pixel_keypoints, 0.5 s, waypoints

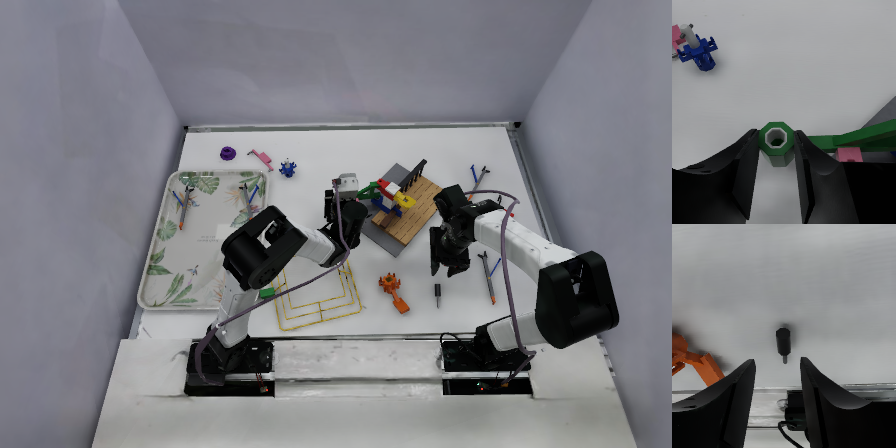R 269 116 959, -4 40 92, 100 10 1, 37. L -2 -76 1052, -16 -75 63, 99 -10 14, 28. Camera 959, 0 -50 -87

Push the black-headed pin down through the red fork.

R620550496596578492616581489 L507508500503460498496460502
